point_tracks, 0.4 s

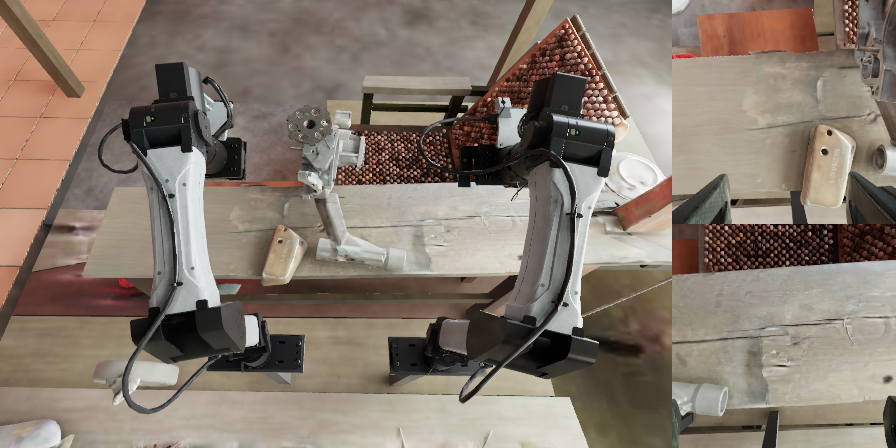R 279 -94 655, 0 -1 100, 100 2 0, 98. L -205 -107 664, 0 2 100, 100 3 0, 57. Camera 845, 1 -48 -88
0: (520.9, 162.0, 0.535)
1: (454.9, 172.2, 0.655)
2: (518.9, 173.5, 0.655)
10: (202.3, 152.2, 0.544)
11: (246.9, 167.3, 0.664)
12: (205.5, 166.2, 0.663)

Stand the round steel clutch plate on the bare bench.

10: (240.2, 127.6, 0.565)
11: (275.4, 143.0, 0.685)
12: (237.1, 143.6, 0.684)
